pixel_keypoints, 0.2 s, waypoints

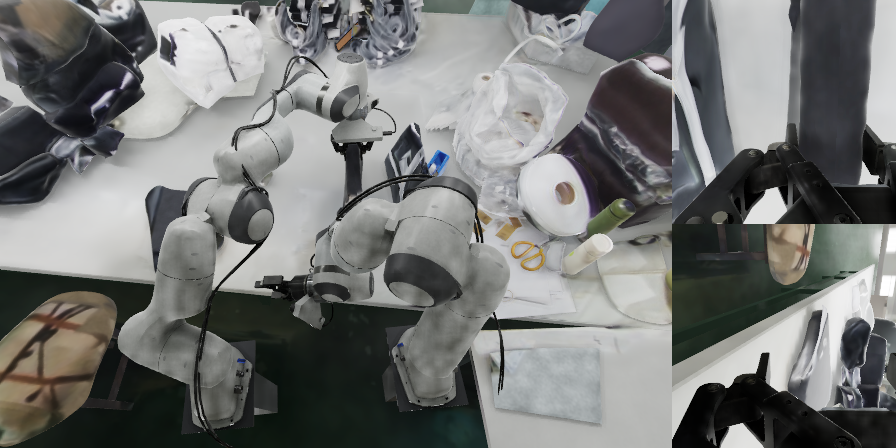R -218 199 1077, -91 12 39, -40 -49 -78, 87. L 57 -221 1179, 6 58 81, -100 4 5, 49. Camera 1159, -2 -49 -87

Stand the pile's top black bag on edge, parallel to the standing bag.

R463595500 L516359503513402502522402504
